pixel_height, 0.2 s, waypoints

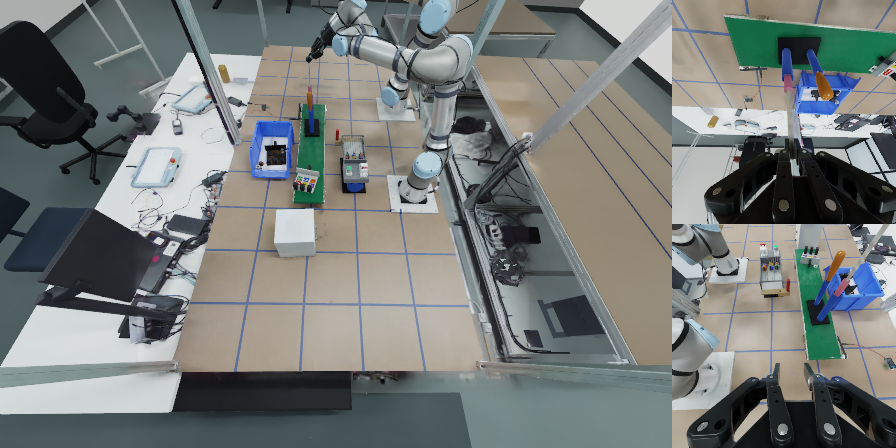R 69 680 1487, -2 88 -47, -100 0 3, 40. L -104 600 1247, -70 71 -6, 8 0 -100, 10. Camera 1032, 4 87 49, 100 -5 0

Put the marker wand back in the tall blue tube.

R343054353500500500499 L309066399500500500490
